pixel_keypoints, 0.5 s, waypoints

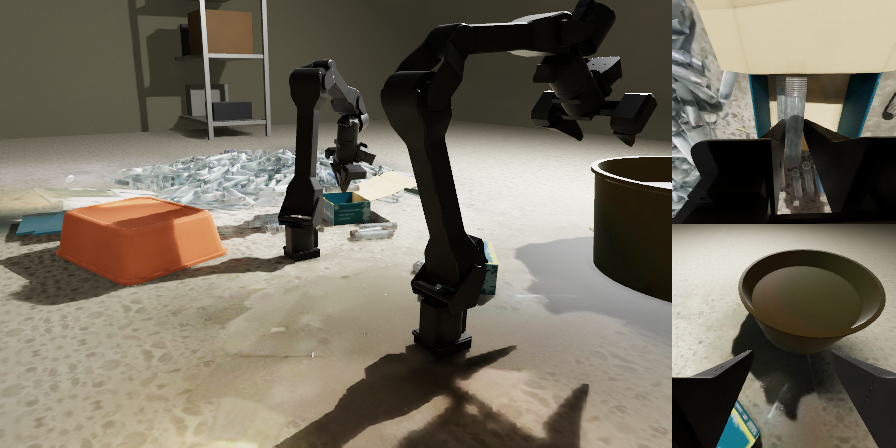R 454 -147 859, 65 51 57, 53 24 -82, 86. L 18 -104 1433, -8 89 46, 32 46 -83, 17. Camera 389, 0 -96 -28

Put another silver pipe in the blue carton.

R739302500 L511412510508474513505467508
